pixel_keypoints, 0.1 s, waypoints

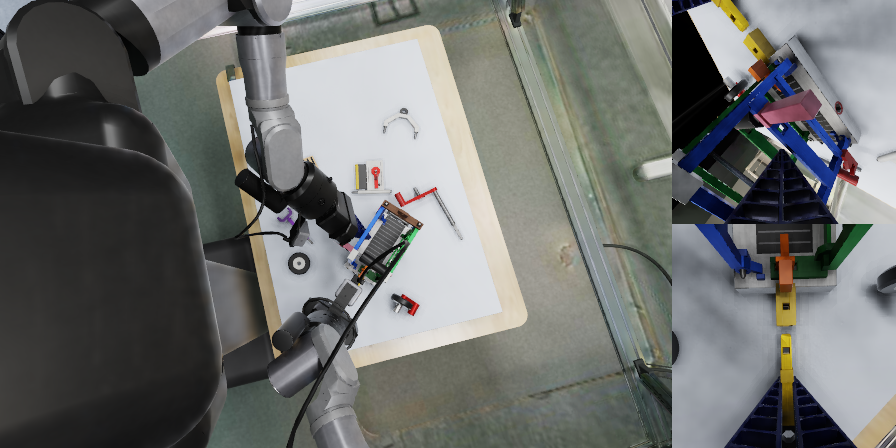R 7 194 961, 21 -15 97, 83 54 -9, 12. L 65 27 902, 57 49 65, -15 -72 68, 0. Camera 995, 0 -17 -99

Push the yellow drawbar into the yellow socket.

R493653503501619502509627504 L495475507525512509527522510
